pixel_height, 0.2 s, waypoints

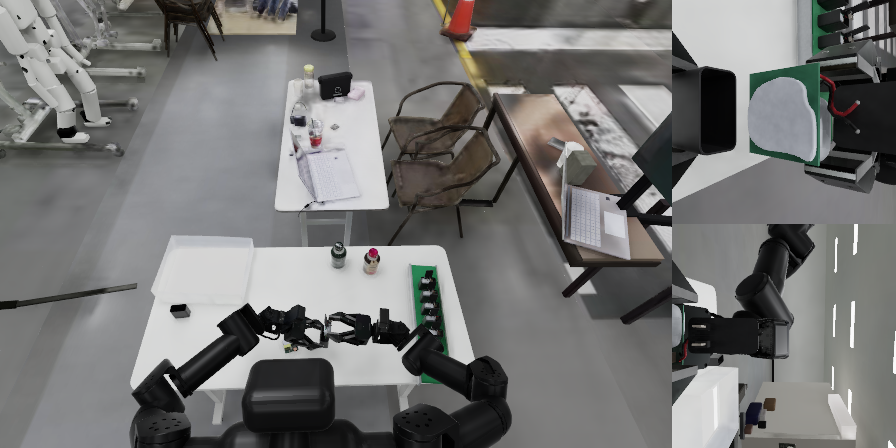R 14 1080 446, -99 -5 9, 9 -1 100, 47. L -19 1188 453, 85 52 -8, -9 0 -100, 55. Camera 1307, 2 78 62, 100 -3 0

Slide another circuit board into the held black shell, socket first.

R329326227499501504455 L322337120500502500459
